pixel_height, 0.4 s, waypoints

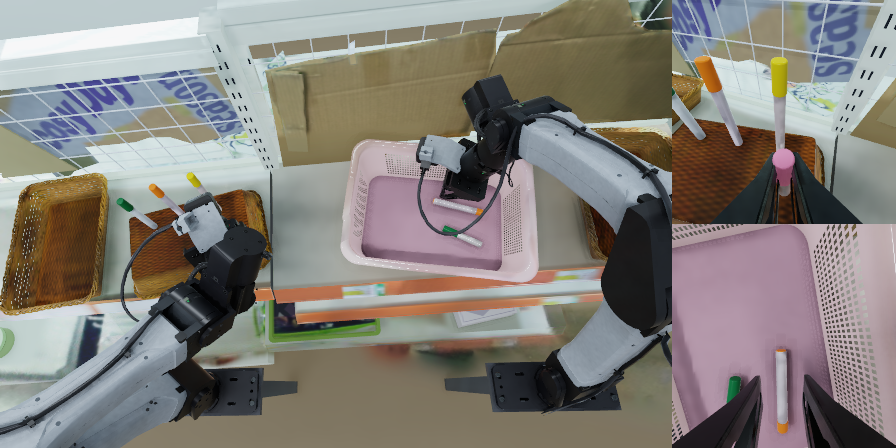R 166 682 351, -31 95 9, 31 1 95, 34. L -259 605 268, -40 35 85, 90 -3 44, 13. Camera 760, -7 92 38, 100 7 0

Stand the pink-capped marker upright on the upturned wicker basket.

R448187078500500500501 L212226131497496503487
